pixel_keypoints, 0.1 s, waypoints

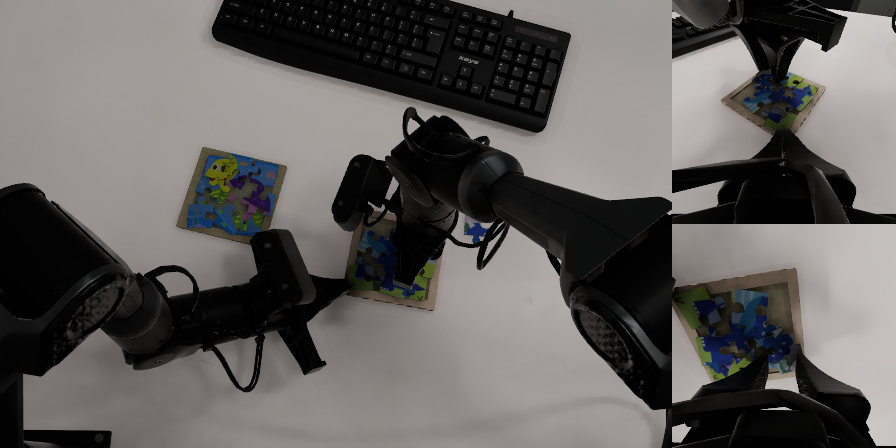R 102 12 875, 7 31 95, 36 -89 27, 29. L 2 73 860, 79 -14 60, 39 87 -31, 0. Camera 852, -1 -33 -94

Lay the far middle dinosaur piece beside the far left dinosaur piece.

R591450483580532486592481484 L412628500503609504496586504
